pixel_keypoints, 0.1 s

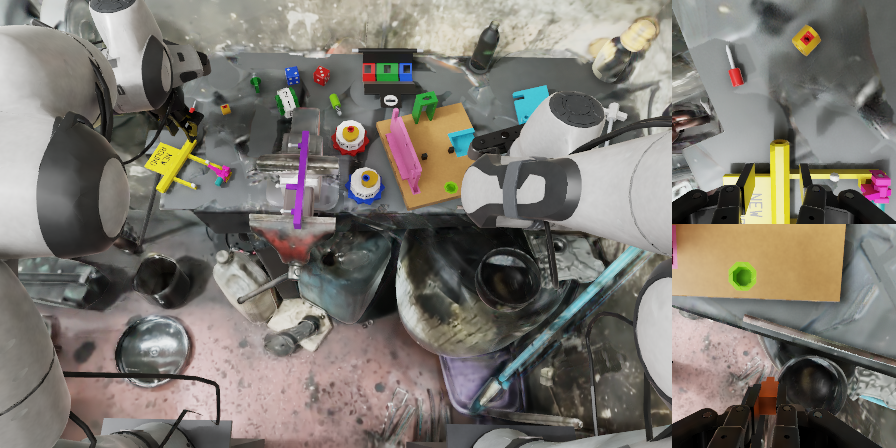R 311 -17 927, 1 38 93, 95 -28 10, 17. L -329 -196 1018, 0 39 92, 92 36 -16, 41. Camera 922, 1 -39 -92

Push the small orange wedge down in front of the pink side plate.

R652432520630475518640472517 L330312500360371500337358499
